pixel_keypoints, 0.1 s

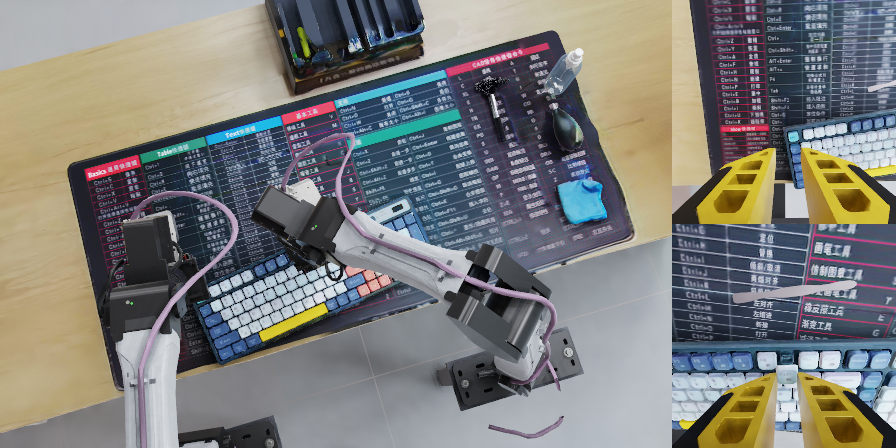R -32 36 1188, -8 10 99, 91 -40 11, 15. L -236 77 1089, -8 -8 99, 96 -27 6, 20. Camera 1223, 0 -22 -98

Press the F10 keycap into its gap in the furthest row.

R481523514472540513488529512 L329599500353574500330583500
